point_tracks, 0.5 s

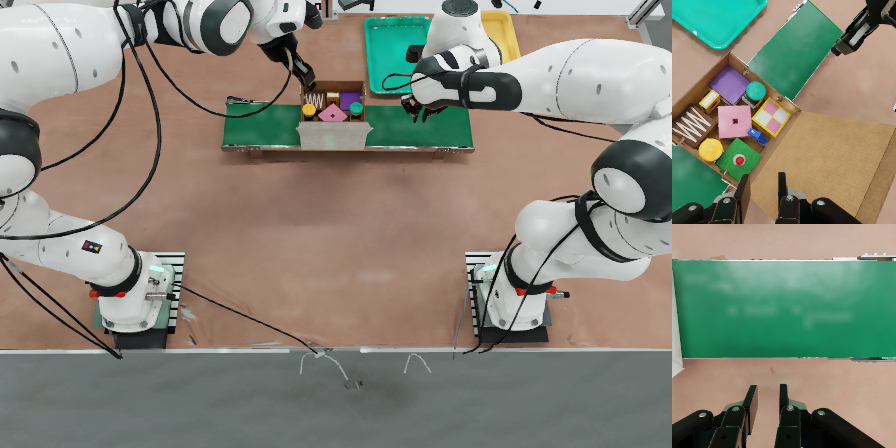R 231 -294 1067, -2 34 94, 100 0 2, 22. L -69 -341 932, 39 31 87, 59 64 -49, 27. Camera 1124, 1 -33 -95
0: (430.4, 88.3, 0.954)
1: (412.1, 117.4, 1.066)
2: (427.4, 117.5, 1.067)
10: (282.0, 47.1, 0.828)
11: (312.9, 86.8, 0.920)
12: (302.0, 78.0, 0.943)

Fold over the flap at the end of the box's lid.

0: (431.4, 88.1, 0.950)
1: (413.0, 116.9, 1.063)
2: (428.3, 116.9, 1.063)
10: (274.6, 61.9, 0.782)
11: (313.0, 101.5, 0.864)
12: (308.7, 87.2, 0.887)
